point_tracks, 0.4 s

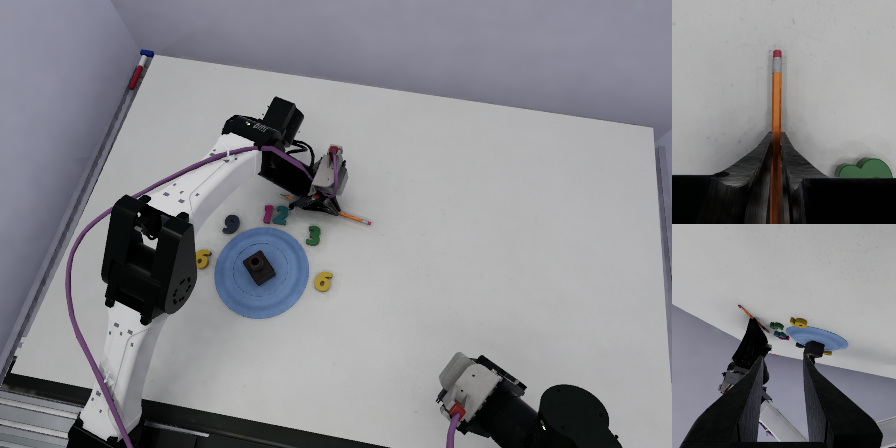R 165 203 603, -54 -40 74, -60 80 -1, 32. L 0 -28 827, 81 45 37, -33 88 -34, 5. Camera 779, 0 -36 -93
0: (528.1, 433.5, 0.514)
1: (464.7, 353.7, 0.603)
2: (442.5, 383.3, 0.603)
10: (282.3, 178.9, 0.783)
11: (333.8, 215.0, 0.823)
12: (338.1, 203.8, 0.831)

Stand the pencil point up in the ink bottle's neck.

0: (528.8, 434.4, 0.512)
1: (465.1, 353.7, 0.600)
2: (442.7, 383.3, 0.600)
10: (279.9, 170.3, 0.752)
11: (334.1, 207.2, 0.793)
12: (337.7, 197.9, 0.799)
